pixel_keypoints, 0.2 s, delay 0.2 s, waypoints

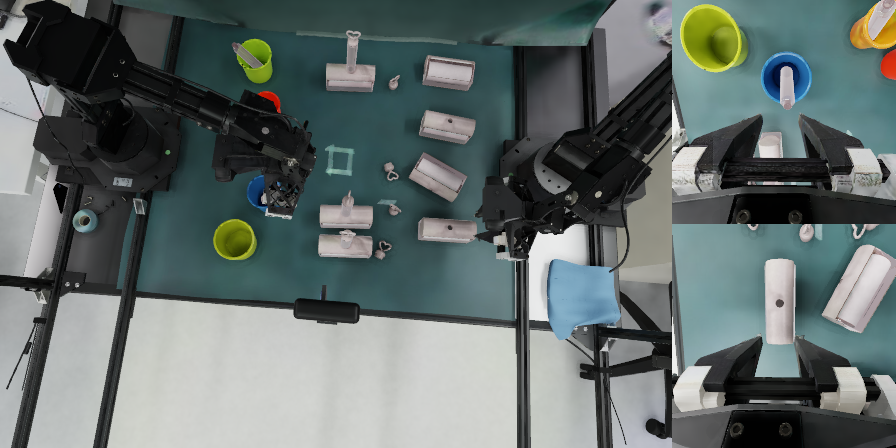R 289 3 817, -43 15 89, 7 -98 20, 35. L -110 -72 787, -27 18 95, 9 -97 21, 40. Camera 901, 1 -20 -98

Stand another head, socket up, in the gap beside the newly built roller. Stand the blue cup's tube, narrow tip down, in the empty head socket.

R688487539640532529640472537 L452415535444420530441468529
